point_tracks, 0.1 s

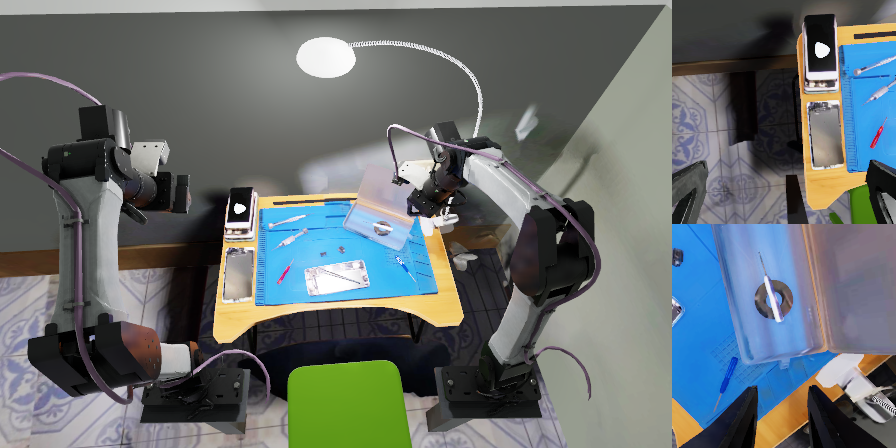R 189 -38 937, -29 38 88, 58 -66 48, 28. L -330 -44 742, -1 13 99, 100 -1 1, 90. Camera 891, 3 -56 -83
0: (441.2, 184.4, 0.831)
1: (410.0, 214.4, 0.925)
2: (419.7, 201.8, 0.948)
10: (129.9, 186.5, 0.623)
11: (191.2, 200.4, 0.743)
12: (133.1, 200.8, 0.742)

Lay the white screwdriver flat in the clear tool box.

0: (424.9, 183.1, 0.861)
1: (398.3, 214.9, 0.953)
2: (405.2, 201.4, 0.977)
